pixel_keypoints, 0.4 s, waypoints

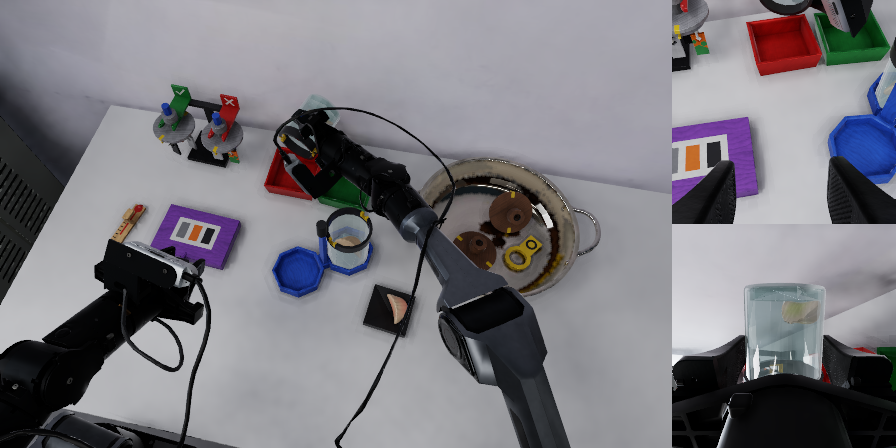R -49 -169 885, -58 -51 63, 42 48 77, 72. L -205 51 652, 34 -41 84, 91 37 -19, 39. Camera 796, 0 -48 -88

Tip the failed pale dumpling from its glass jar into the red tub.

R499400454447349472470353434 L284633500368571499329544500
